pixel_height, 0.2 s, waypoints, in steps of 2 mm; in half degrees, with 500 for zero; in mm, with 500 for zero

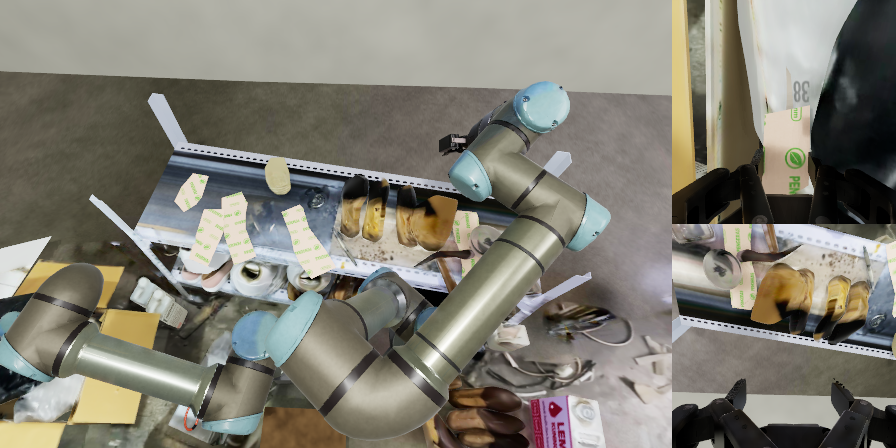R 312 657 555, -1 88 47, -100 0 -1, 88. L -903 1362 240, 0 100 0, -100 0 -2, 49. Camera 1605, 1 88 48, 100 -2 0

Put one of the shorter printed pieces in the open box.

L082344118500500500490
